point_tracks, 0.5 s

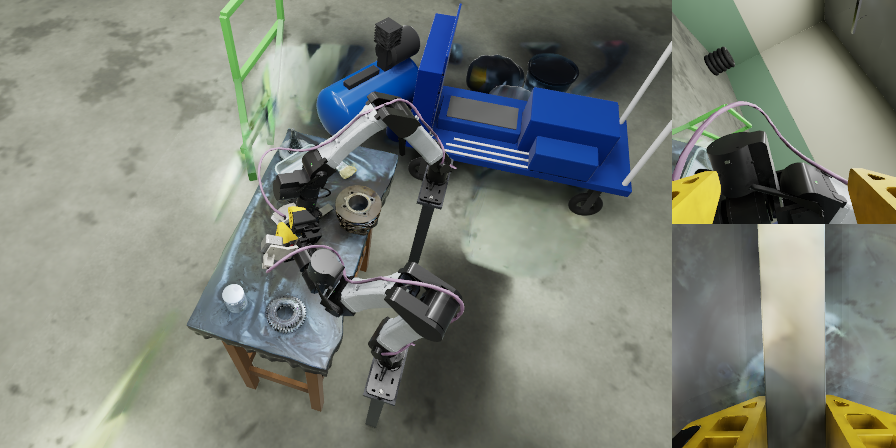R -106 10 1414, -21 70 69, -63 -63 45, 26. L -117 -12 1132, -45 -82 35, 43 -54 -72, 65. Camera 1187, 0 -57 -82
0: (307.5, 198.0, 1.332)
1: (305.3, 232.2, 1.404)
2: (296.1, 222.5, 1.424)
10: (309.1, 261.3, 1.091)
11: (293.8, 208.9, 1.102)
12: (281.2, 228.5, 1.163)

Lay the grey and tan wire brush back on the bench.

0: (307.3, 197.6, 1.332)
1: (307.2, 234.1, 1.400)
2: (293.8, 219.8, 1.430)
10: (309.1, 261.3, 1.091)
11: (293.9, 208.8, 1.101)
12: (281.2, 228.6, 1.164)
